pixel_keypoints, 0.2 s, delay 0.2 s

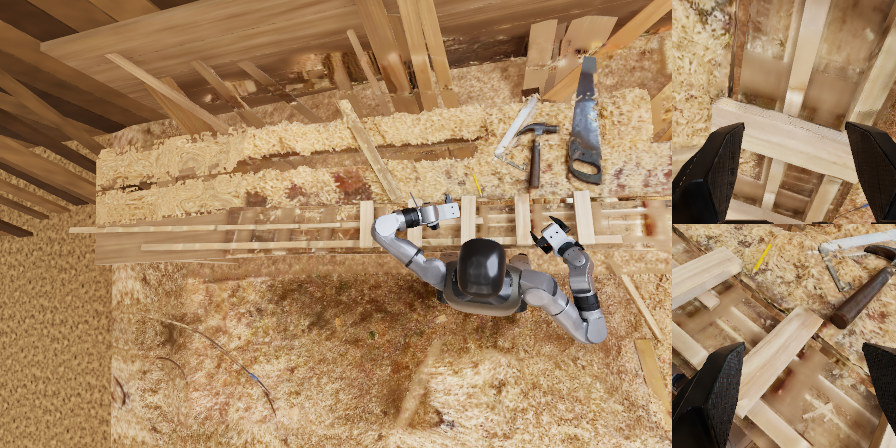R 621 7 1405, -28 -60 75, 72 -65 -25, 64. L 329 -21 1564, 27 6 96, 19 97 -11, 58. Camera 1690, -30 -11 -95

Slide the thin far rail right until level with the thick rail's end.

R719534509684514510702488513 L584487499593506499586469497
